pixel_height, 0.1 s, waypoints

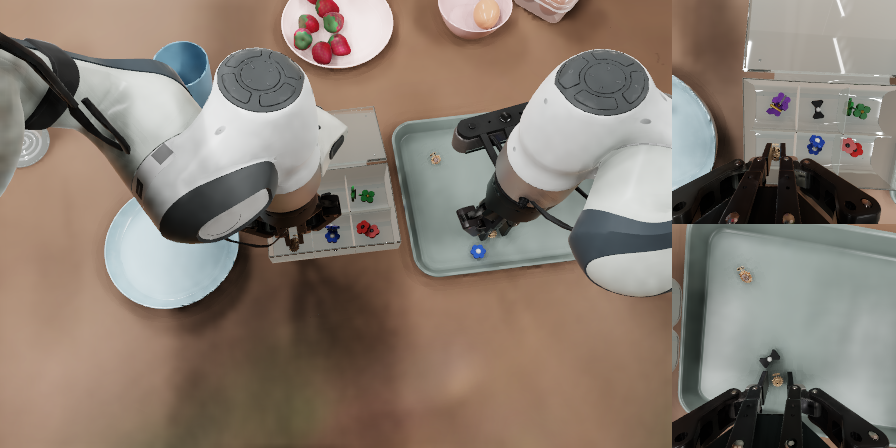R 217 734 278, 0 100 0, 96 0 28, 27. L -65 719 265, 0 100 -2, 99 1 16, 14. Camera 750, -1 93 36, 100 1 0

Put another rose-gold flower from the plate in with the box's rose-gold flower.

R493228017500501500501 L294232039502500500486
